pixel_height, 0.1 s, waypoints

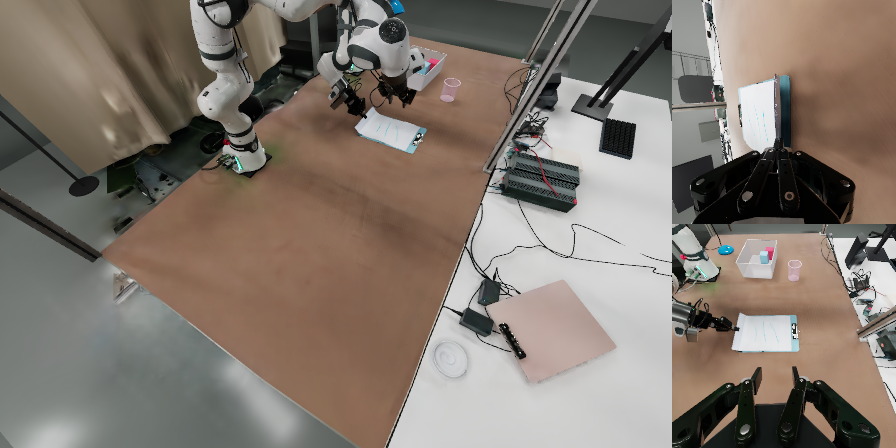R 231 589 969, 25 85 46, 87 1 -49, 52. L 144 861 1287, 65 67 -36, -58 74 34, 2. Camera 898, -1 82 57, 100 1 0

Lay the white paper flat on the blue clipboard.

R397103309500500500501 L365117037500500501498
